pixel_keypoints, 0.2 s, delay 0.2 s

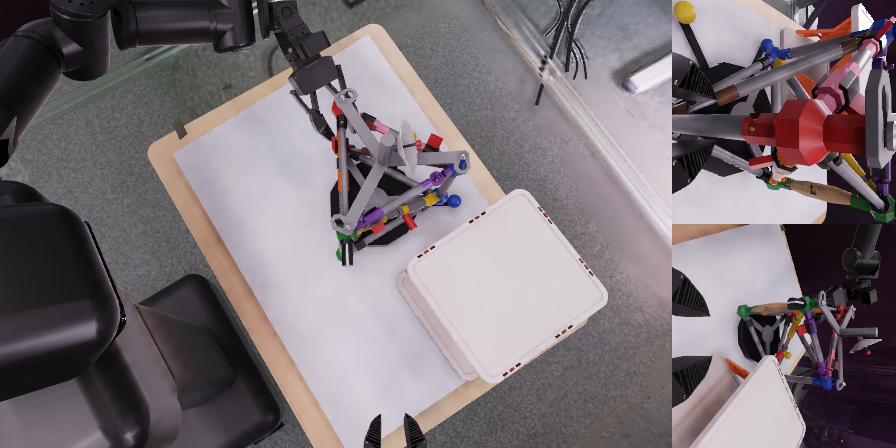R 80 282 783, 0 -75 66, 100 -1 -1, 32. L 13 -173 1059, 46 84 29, -85 51 -12, 34. Camera 1102, 0 -25 -97

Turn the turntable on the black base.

R563898500536799500577798500 L461236485478336486505314488
